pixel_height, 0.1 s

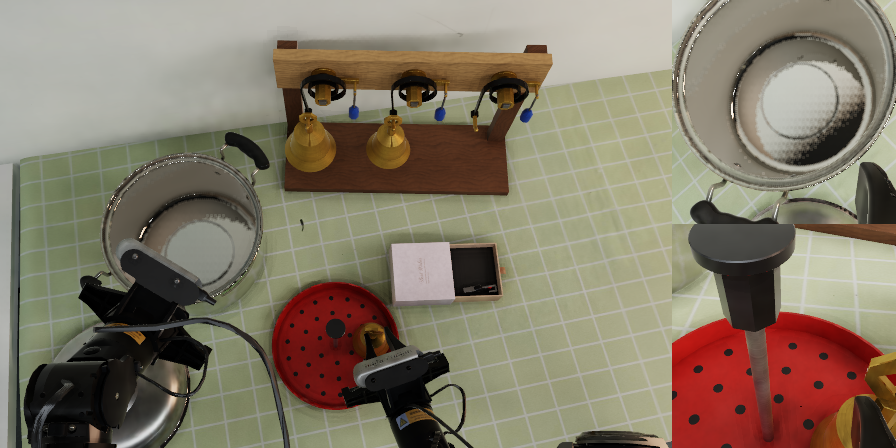R 61 919 158, -27 49 83, 95 -2 32, 21. L -189 731 172, 9 82 56, 84 24 -48, 14. Camera 987, 0 94 34, 100 0 0

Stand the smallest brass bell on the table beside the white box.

R376341062499500500498 L170299255500500500499
